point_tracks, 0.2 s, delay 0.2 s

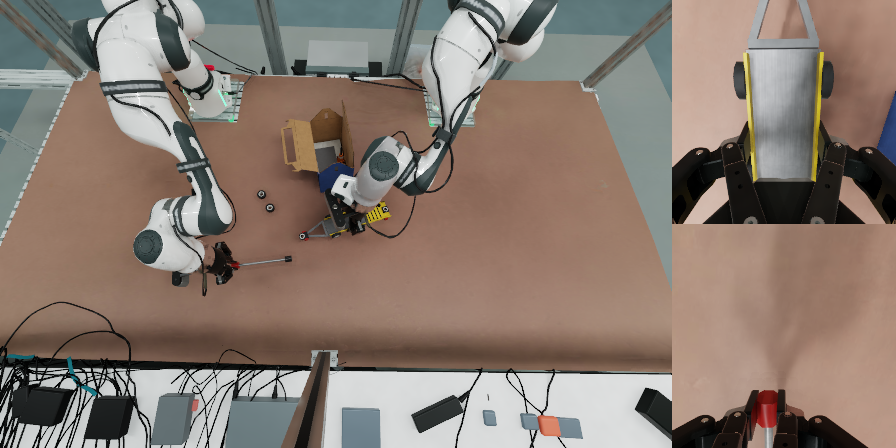R -346 141 878, 12 28 95, -16 -94 30, 20. L 36 -8 898, -21 34 92, -33 -91 27, 63. Camera 932, 1 -32 -95
0: (213.3, 260.7, 0.763)
1: (233.7, 271.7, 0.872)
2: (233.2, 260.1, 0.884)
10: (356.1, 207.6, 0.788)
11: (342.4, 210.8, 0.909)
12: (350.6, 232.6, 0.887)

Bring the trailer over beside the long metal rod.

0: (214.0, 261.1, 0.764)
1: (234.3, 269.9, 0.875)
2: (234.4, 264.0, 0.881)
10: (330.0, 214.6, 0.806)
11: (323.7, 221.4, 0.923)
12: (325.6, 232.9, 0.910)
